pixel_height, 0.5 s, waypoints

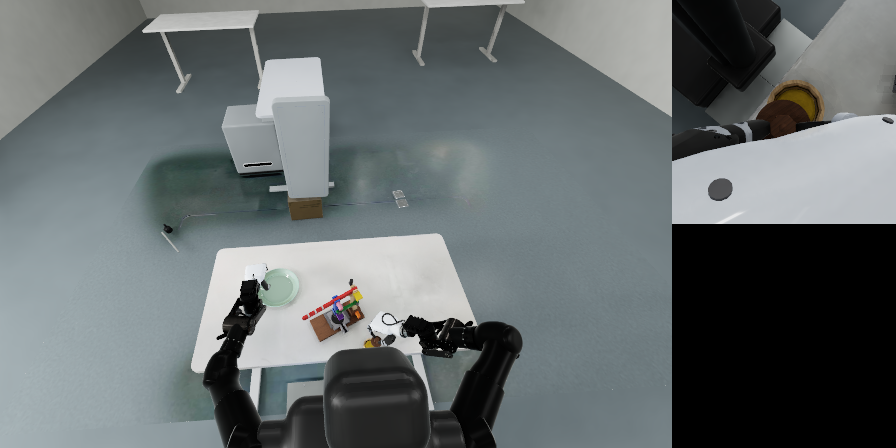R 133 1156 386, -37 87 -34, -68 0 73, 15, tips -26 119 184, -32 161 205, -38 125 157, -59 130 148, -79 136 140. L -318 1093 630, 24 94 26, -25 -19 95, 64, tips 9 102 196, 9 197 200, 23 127 151, 45 133 146, 66 138 140. Camera 1238, -2 76 65, 100 2 0

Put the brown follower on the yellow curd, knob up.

R373342070500495499485t500500500i500500500l500500500 L268278146500500500504t500500500i500500500
